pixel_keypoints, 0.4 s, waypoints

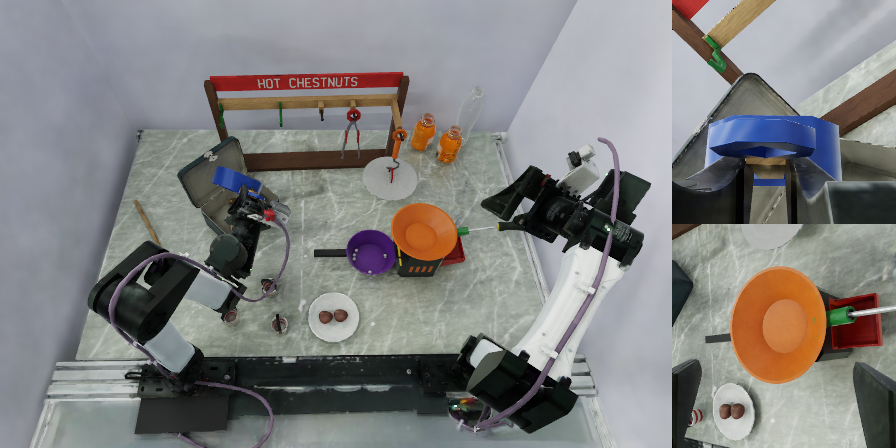R 328 -26 783, -31 -40 86, 84 32 45, 88. L -198 -74 924, 14 -93 33, 75 32 58, 16. Camera 953, 3 -52 -85

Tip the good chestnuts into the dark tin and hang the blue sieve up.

R716518500649464498686493501 L407519493420452503412446514
